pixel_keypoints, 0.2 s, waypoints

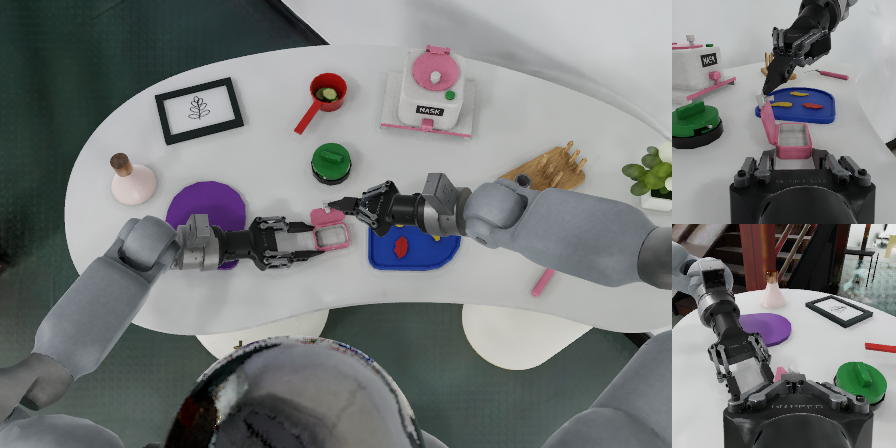R -6 -33 1170, -84 -7 54, 31 -87 37, 0. L -35 29 1220, 93 -4 38, 20 90 -38, 44. Camera 1143, 0 -39 -92

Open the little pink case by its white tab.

R563479496500481496503466496 L416530500482532507480516493
